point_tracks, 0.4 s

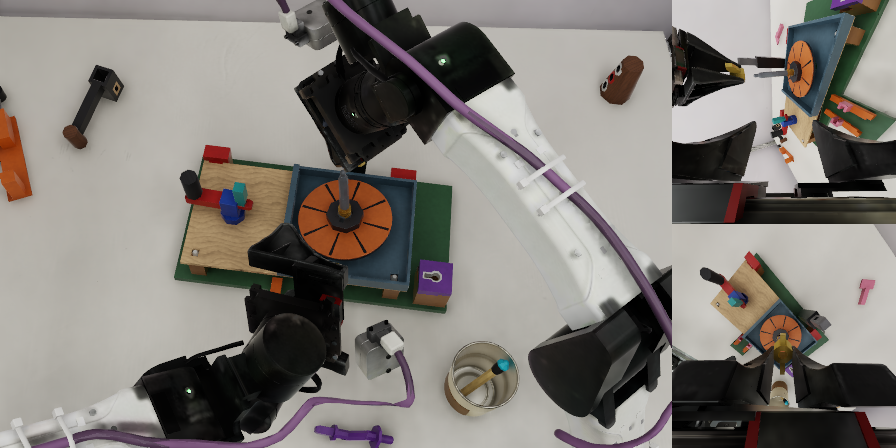R 10 -86 769, -38 1 93, 77 -55 32, 27. L -47 47 758, 35 -57 74, 3 80 60, 91. Camera 863, 4 -44 -90
0: (393.5, 132.6, 0.658)
1: (328.3, 157.5, 0.762)
2: (360.7, 135.6, 0.777)
10: (243.5, 343.7, 0.669)
11: (296.4, 303.7, 0.792)
12: (289.4, 226.8, 0.725)

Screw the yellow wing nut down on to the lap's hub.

0: (385.6, 143.1, 0.664)
1: (335.1, 164.6, 0.773)
2: (348.6, 154.8, 0.779)
10: (243.5, 343.7, 0.669)
11: (296.4, 303.6, 0.791)
12: (289.4, 226.7, 0.725)
